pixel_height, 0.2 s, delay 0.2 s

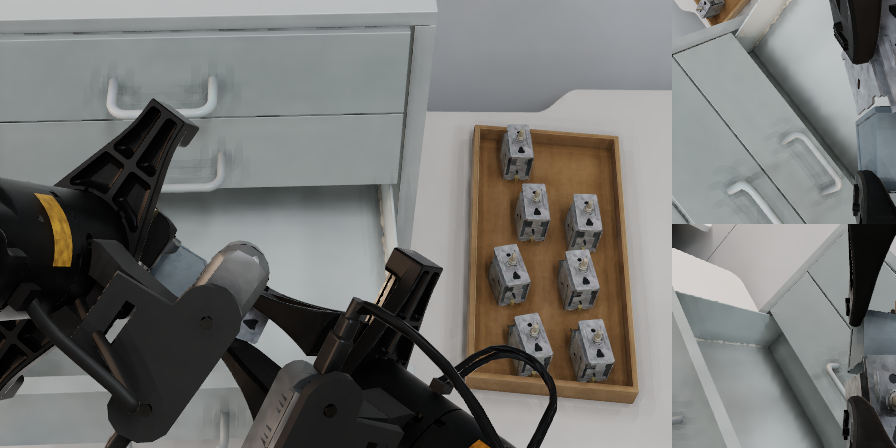R -40 478 290, -70 18 69, 43 -67 61, 25. L -97 456 319, 24 80 55, -58 57 -59, 19. Camera 765, 1 80 60, 100 -1 0

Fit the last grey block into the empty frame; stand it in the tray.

R251326287500500500475 L157247316496512513481
